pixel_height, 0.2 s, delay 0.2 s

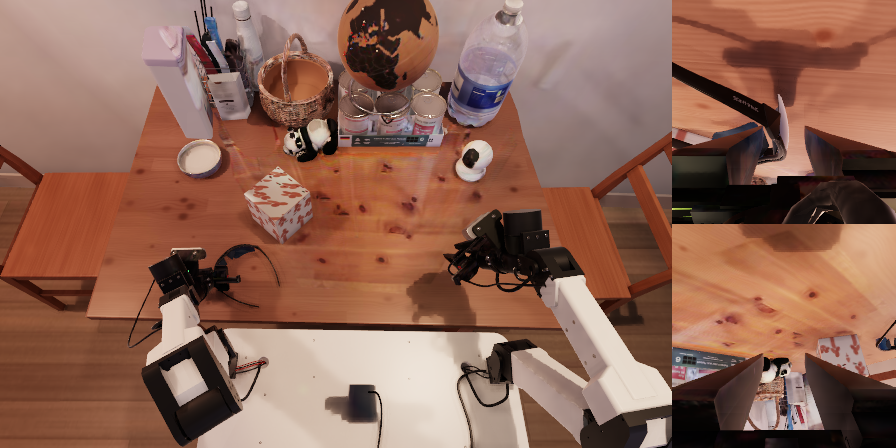R 245 780 354, -48 76 44, -75 -10 -65, 35. L -302 912 366, 9 76 65, -100 9 2, 34. Camera 942, -1 88 48, 100 1 0

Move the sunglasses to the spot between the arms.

R455253162500500500501 L213274050500500499501
